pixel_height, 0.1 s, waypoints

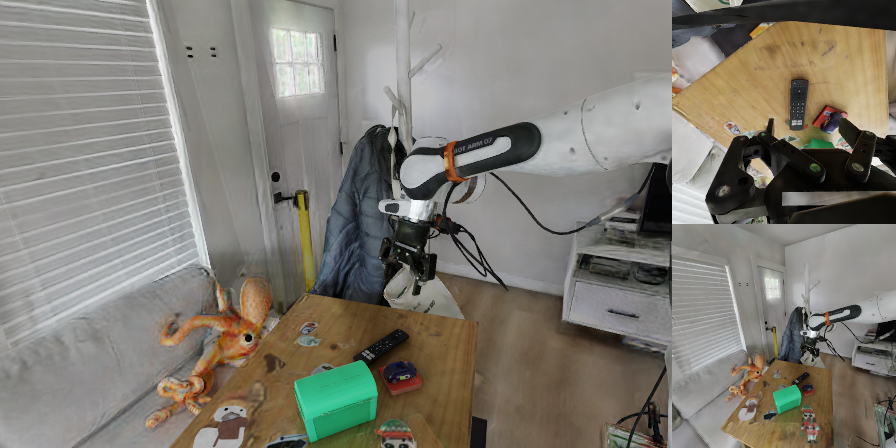R 123 460 754, -22 96 -16, 62 1 -78, 88. Camera 597, -2 36 93, 100 6 0

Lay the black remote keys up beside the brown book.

R400288141499500500500
